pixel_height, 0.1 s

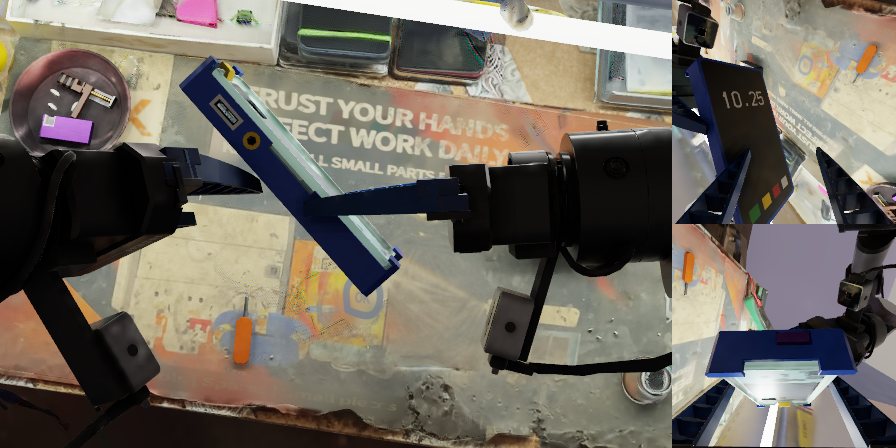R -3 627 138, -99 10 -3, -9 -97 -24, 88. L -83 622 138, 65 74 17, -72 68 -18, 65. Camera 789, 0 98 19, 100 0 0

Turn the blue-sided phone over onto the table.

R338193185468500523487 L208173197491494476522
